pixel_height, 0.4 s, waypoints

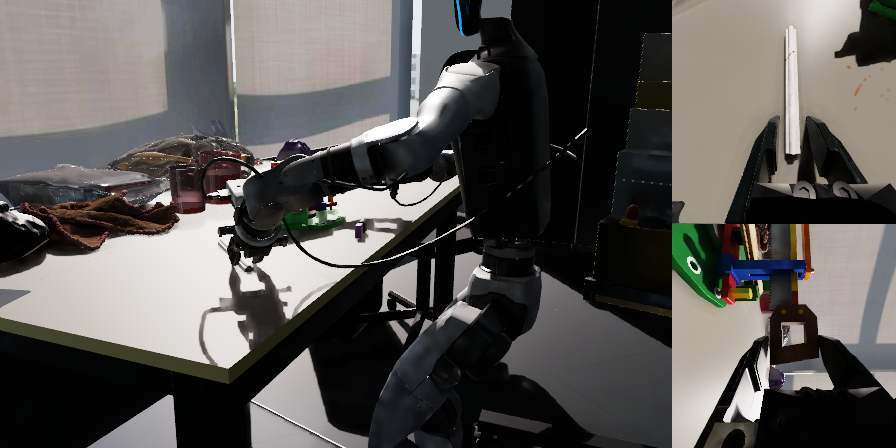R 41 214 1291, -98 0 21, 0 -100 1, 52. L -142 302 921, -29 71 64, 91 0 42, 27. Camera 312, 0 26 97, 100 0 0

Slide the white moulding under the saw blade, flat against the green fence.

R356164098500500500460 L245253023500503500473
